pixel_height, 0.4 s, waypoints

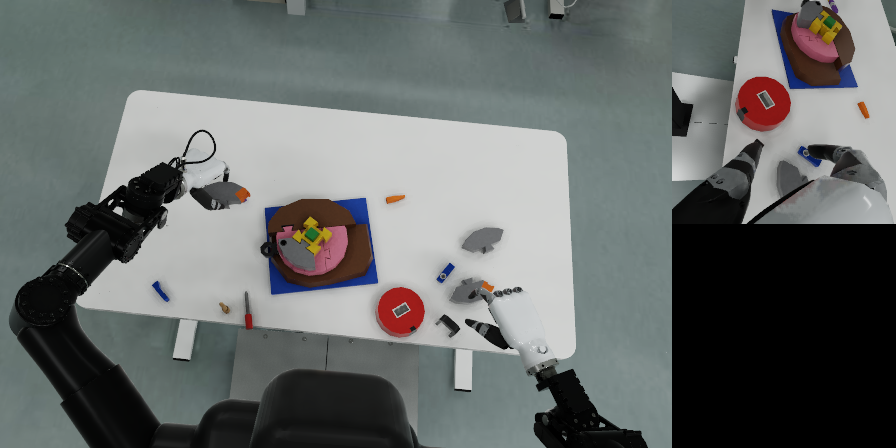R 279 1046 208, -62 72 32, 9 -34 94, 38, tips 15 123 189, 17 179 205, -4 127 155, -24 136 149, -45 144 144. L -229 1080 461, 40 91 -14, 9 11 99, 53, tips 5 96 201, 4 182 215, 23 124 157, 41 135 149, 59 146 140. Camera 1223, 2 94 34, 100 -2 0

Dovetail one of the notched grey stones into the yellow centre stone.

R471309177500500500502t500500500i500499500 L294196143499552501456
